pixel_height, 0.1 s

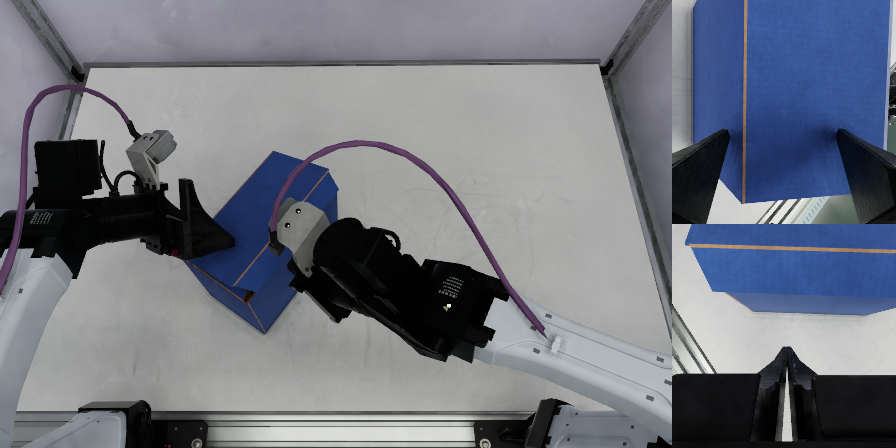R -43 651 219, -66 62 43, 54 0 84, 0. L -186 662 297, 74 54 40, 67 -59 -45, 87. Camera 869, -1 91 42, 100 1 0

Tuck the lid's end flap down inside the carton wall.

R306277227502500503500 L211234206499501500501
